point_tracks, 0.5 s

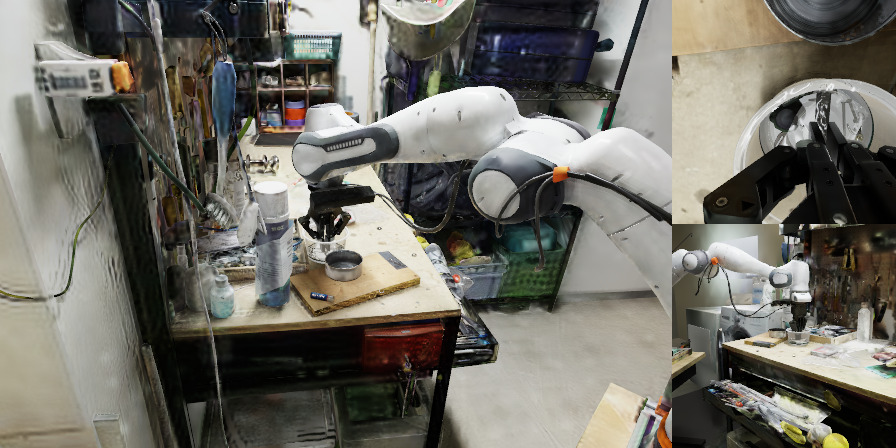R -27 55 1106, -1 90 44, -94 15 -32, 11. Camera 564, 1 -90 -44
0: (324.8, 201.6, 1.053)
1: (330.9, 245.0, 1.111)
2: (319.2, 247.1, 1.101)

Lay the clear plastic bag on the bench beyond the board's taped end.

0: (325.9, 166.7, 1.006)
1: (330.1, 214.3, 1.061)
2: (322.1, 215.5, 1.055)
